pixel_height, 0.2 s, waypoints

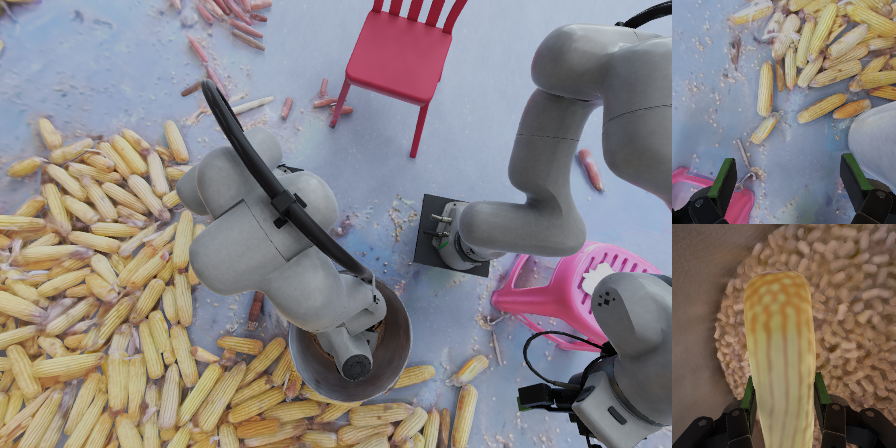R 6 1076 -77, -12 95 28, 53 30 -79, 51. L 389 642 -221, -10 89 -44, -98 -1 20, 91. Camera 1145, 0 98 20, 100 0 0

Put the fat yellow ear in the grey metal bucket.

R339313069499500500515
